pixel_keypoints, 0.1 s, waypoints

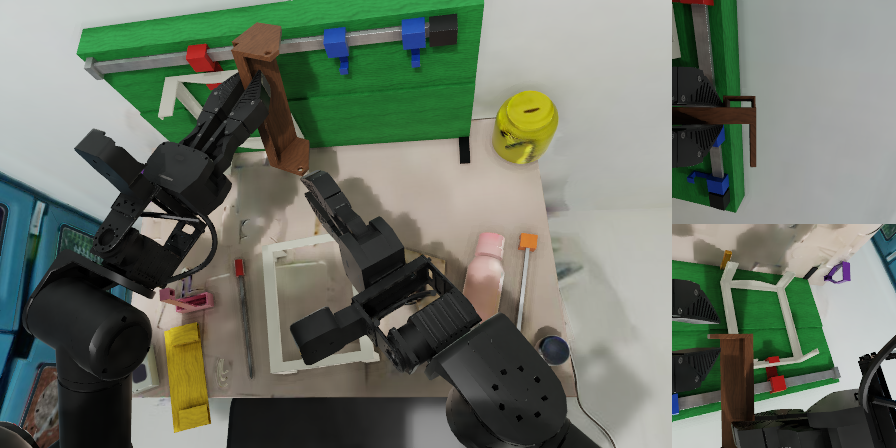R -28 -48 626, -48 -61 63, -14 -66 -74, 24. L -104 -174 578, 46 -84 30, 84 31 -44, 16. Camera 829, -21 -32 -93

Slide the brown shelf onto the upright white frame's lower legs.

R525531500482466502476427497 L364406503423294509411289496
